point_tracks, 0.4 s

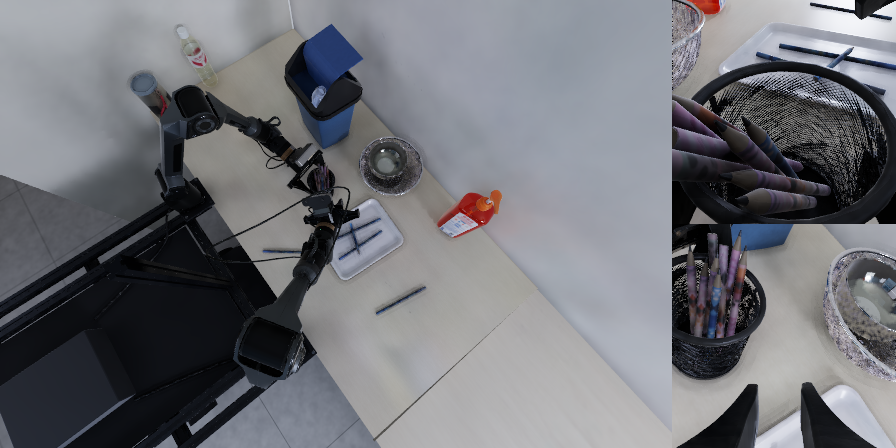R 0 -61 823, 20 -59 78, 95 -9 -31, 25. L -55 -138 912, 72 65 25, -61 76 -21, 86. Camera 911, 0 -26 -97
0: (327.2, 227.3, 0.729)
1: (329.1, 204.6, 0.830)
2: (343.1, 203.0, 0.816)
10: (292.6, 157.8, 0.882)
11: (309.7, 194.6, 0.901)
12: (329.3, 171.6, 0.923)

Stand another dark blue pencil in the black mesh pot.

0: (335.5, 226.8, 0.722)
1: (338.7, 216.2, 0.840)
2: (352.7, 213.5, 0.825)
10: (292.6, 157.8, 0.882)
11: (311.3, 192.8, 0.903)
12: (327.8, 173.4, 0.921)
